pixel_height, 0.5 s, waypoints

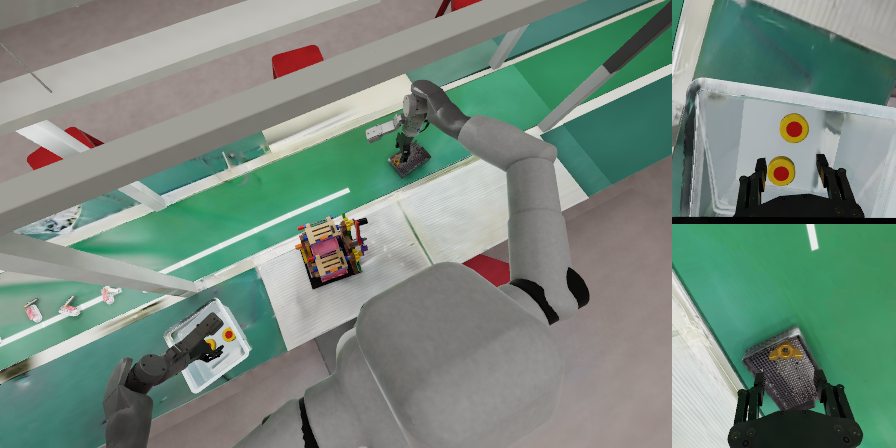R 233 934 553, 0 100 0, -16 0 99, 55. L -359 926 -76, 17 96 21, 76 1 -65, 57. Camera 1014, 0 96 29, 100 0 0

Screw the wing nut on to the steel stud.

R398159042500499500501 L213341088500500500501
